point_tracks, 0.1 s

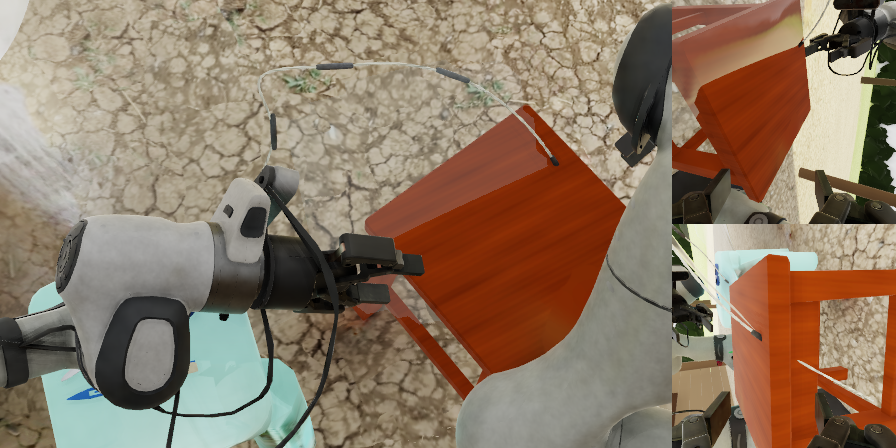R 345 -83 1208, -71 67 20, 35 10 93, 72. L 69 60 1082, 90 8 43, 41 -45 -79, 72. Camera 1432, 0 -38 -93
0: (705.2, 83.3, 1.184)
1: (622.8, 147.5, 1.165)
2: (629.3, 160.0, 1.251)
10: (297.8, 273.6, 1.031)
11: (421.7, 261.8, 1.046)
12: (381.5, 297.2, 1.119)

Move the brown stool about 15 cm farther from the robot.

0: (705.1, 83.4, 1.184)
1: (622.7, 147.5, 1.165)
2: (629.2, 160.0, 1.251)
10: (293.1, 272.9, 1.045)
11: (414.5, 269.4, 1.066)
12: (370.1, 301.8, 1.136)
